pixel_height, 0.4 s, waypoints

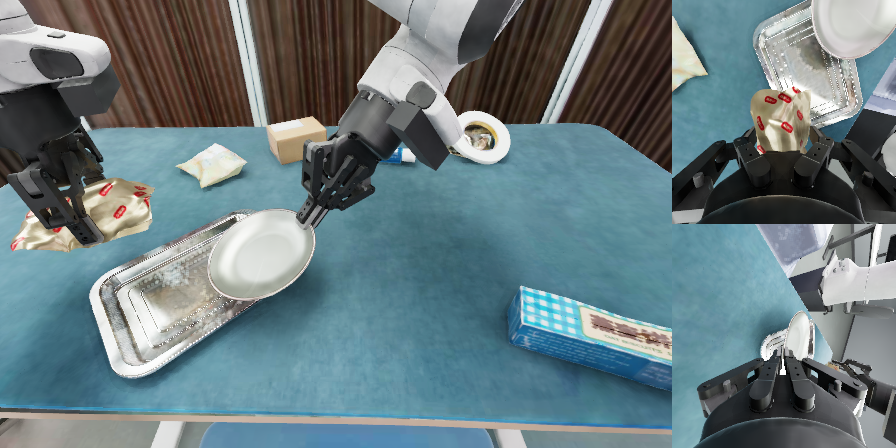R -38 242 291, -60 69 -40, -57 -72 -39, 3. L -301 231 286, 0 100 0, 36 0 -93, 80. Camera 335, -2 66 75, 100 3 0

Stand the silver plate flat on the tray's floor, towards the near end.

R259215096498492500497 L099215105500500500500
